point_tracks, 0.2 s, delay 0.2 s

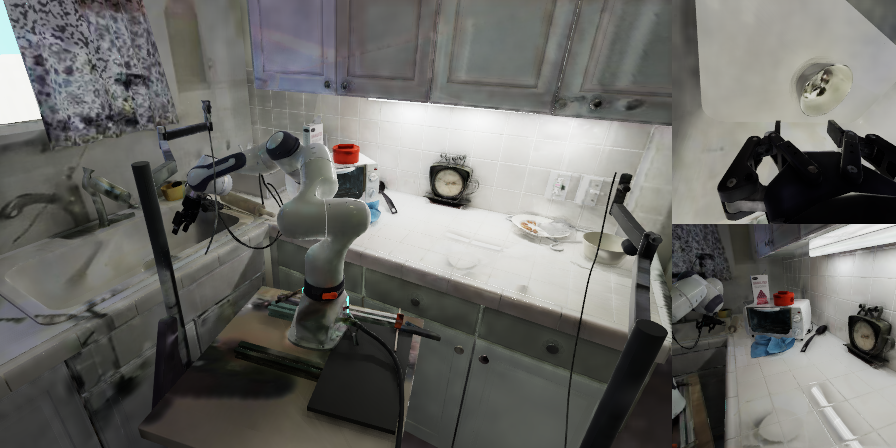R -653 32 1557, -46 87 17, -15 12 -98, 70. Camera 676, 0 -90 -44
0: (190.9, 206.4, 1.536)
1: (185.6, 230.2, 1.601)
2: (173.4, 233.2, 1.513)

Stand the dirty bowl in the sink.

0: (190.5, 206.3, 1.539)
1: (184.5, 229.9, 1.604)
2: (172.6, 232.8, 1.515)
